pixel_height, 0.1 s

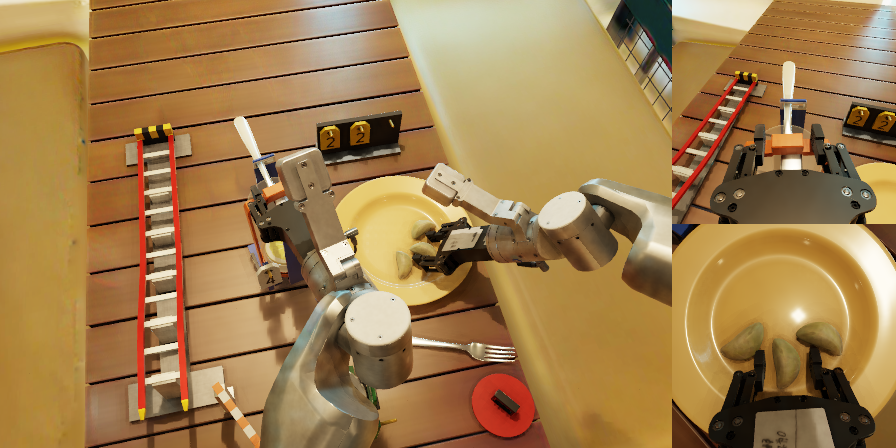R 143 785 406, -56 77 32, 51 0 86, 39. L -72 595 386, -45 28 85, 89 1 46, 41. Camera 809, 0 87 50, 100 0 0

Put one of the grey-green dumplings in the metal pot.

R430248024500500500473 L277188229500501500505
